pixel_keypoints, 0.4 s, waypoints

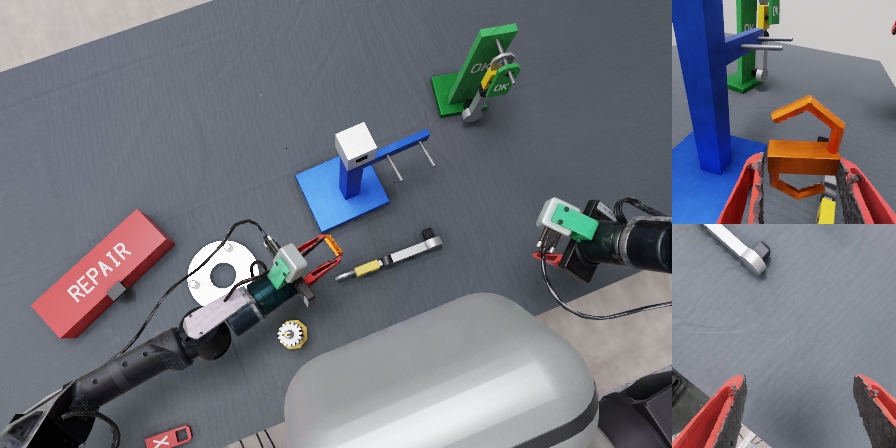R 327 23 731, -34 -5 94, 47 -88 12, 52. L -11 43 771, 80 -53 27, 59 76 -27, 36. Camera 919, 0 -22 -97

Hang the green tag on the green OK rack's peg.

R787544487708579483723512493 L498576483544500517534490504
